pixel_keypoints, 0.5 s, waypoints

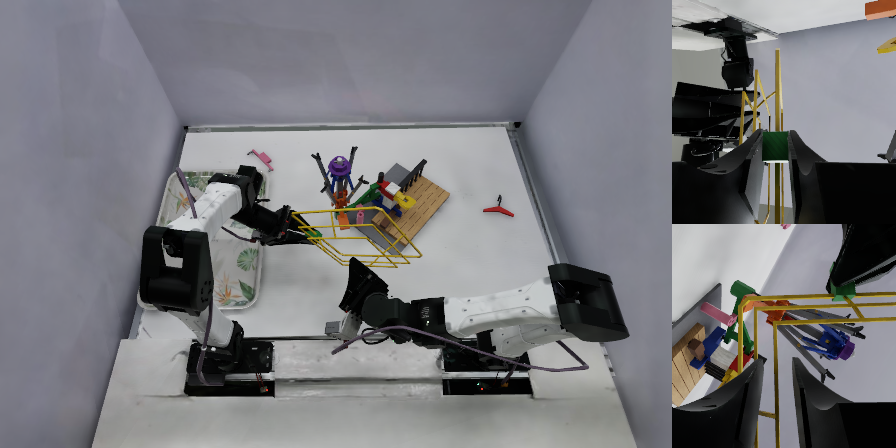R 44 100 853, -58 -41 70, -52 -47 -71, 24. L -59 31 883, 80 42 44, 25 -88 39, 18. Camera 959, 0 -50 -87

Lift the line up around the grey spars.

R561627471528588476517574468 L431487500476514496474525504
